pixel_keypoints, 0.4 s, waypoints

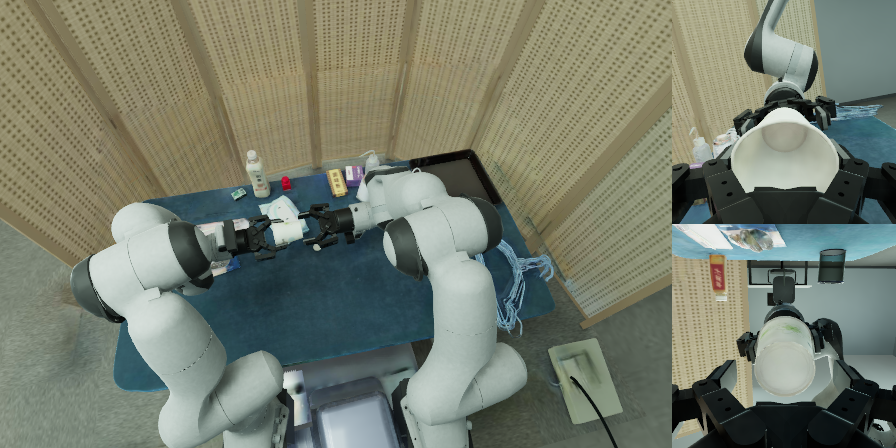R -103 15 1145, -97 20 -11, 23 83 -51, 85. L -162 29 1139, 97 -20 11, 23 91 -35, 68. Camera 1185, -1 -52 -85

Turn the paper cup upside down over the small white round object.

R504497500464494494468524507 L408526500450536499445493502
